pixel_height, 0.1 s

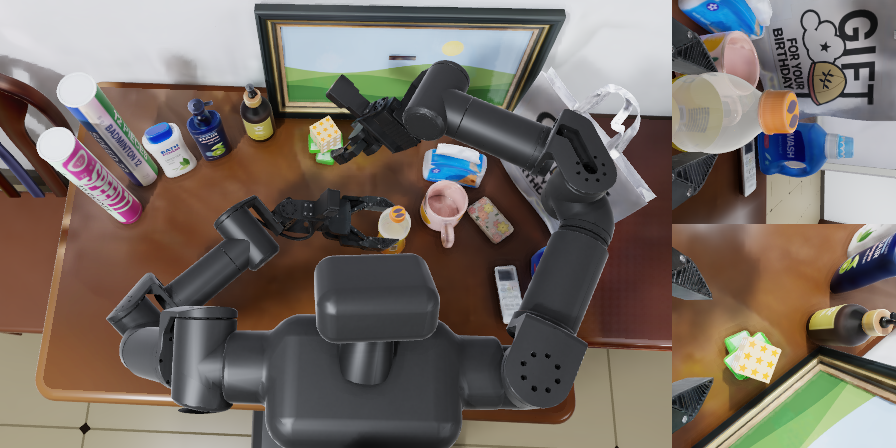R 24 1161 547, -38 89 26, 56 0 83, 73. L 128 1213 368, 96 27 -1, -1 -1 -100, 68. Camera 1352, 0 96 29, 100 0 0

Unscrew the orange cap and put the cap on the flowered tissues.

R360143224499476493494 L399204137501494499483
